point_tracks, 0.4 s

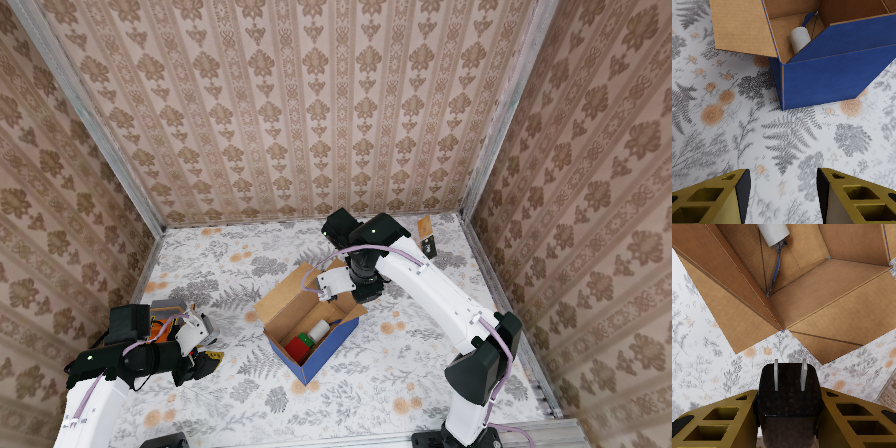R 58 144 733, 0 49 87, -30 -83 47, 30. L -272 278 707, 58 16 80, 58 60 -55, 40. Camera 896, -1 -67 -74
0: (365.1, 267.0, 0.628)
1: (364.9, 296.3, 0.721)
2: (357.7, 276.3, 0.745)
10: (158.6, 357.9, 0.611)
11: (219.0, 359.9, 0.690)
12: (209.0, 338.0, 0.723)

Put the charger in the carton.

0: (337.7, 262.1, 0.628)
1: (341.7, 284.7, 0.731)
2: (330.2, 269.9, 0.745)
10: (158.6, 357.9, 0.611)
11: (219.0, 359.8, 0.690)
12: (209.0, 337.9, 0.723)
